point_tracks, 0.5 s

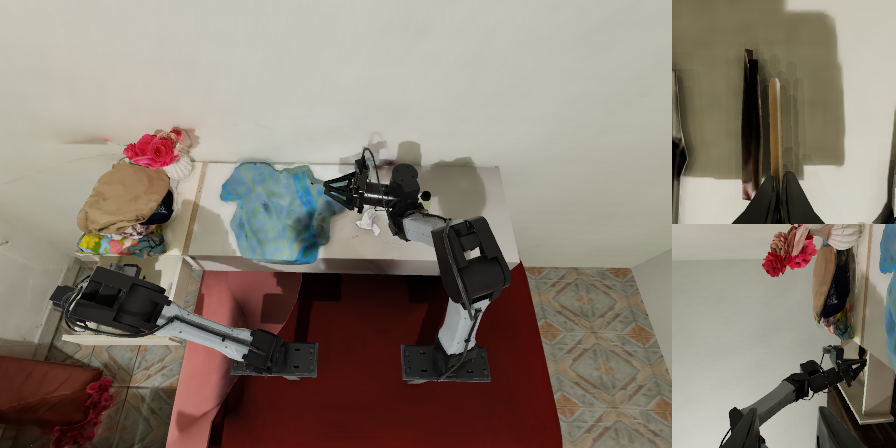R -16 -88 878, -98 -15 9, 1 47 88, 29. L -574 211 1044, 0 4 100, 100 4 0, 4. Camera 1062, -1 -46 -89
0: (378.5, 195.0, 0.867)
1: (329.4, 182.1, 0.857)
2: (329.9, 193.4, 0.900)
10: (113.1, 303.8, 0.924)
11: (142.7, 296.7, 1.044)
12: (134.4, 296.3, 1.044)

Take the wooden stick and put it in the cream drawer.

0: (378.4, 195.0, 0.867)
1: (329.3, 182.1, 0.856)
2: (329.8, 193.6, 0.900)
10: (117.8, 307.2, 0.933)
11: (147.1, 299.5, 1.052)
12: (140.4, 299.3, 1.053)
